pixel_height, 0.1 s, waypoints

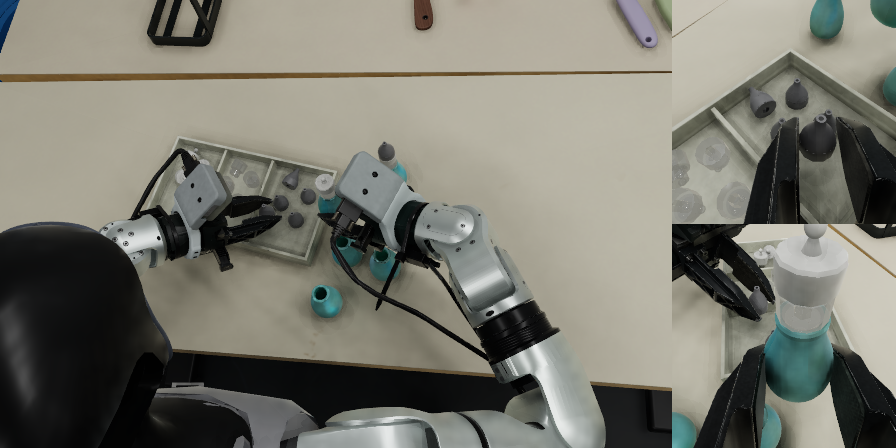R -121 654 297, -82 36 44, 48 1 88, 29. L -209 690 310, 78 48 41, 47 0 -88, 18. Camera 742, -16 91 38, 98 18 0

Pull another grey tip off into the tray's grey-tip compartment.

R334203088500500500471 L269219033499500501482
